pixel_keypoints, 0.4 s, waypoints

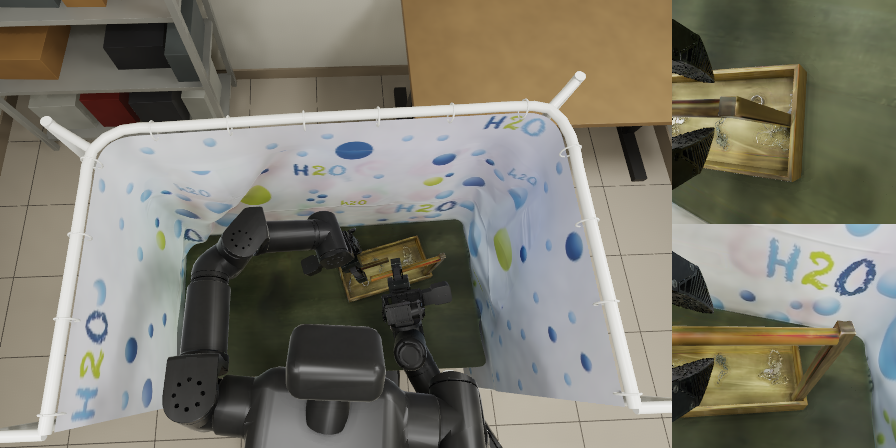R 185 137 1297, 10 -31 95, 24 93 28, 43. L 80 146 1398, 31 36 88, -29 -85 45, 44. Camera 1506, 1 -32 -95

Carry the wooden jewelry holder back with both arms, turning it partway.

R564596501562563505563574496 L514550501524562494526571507
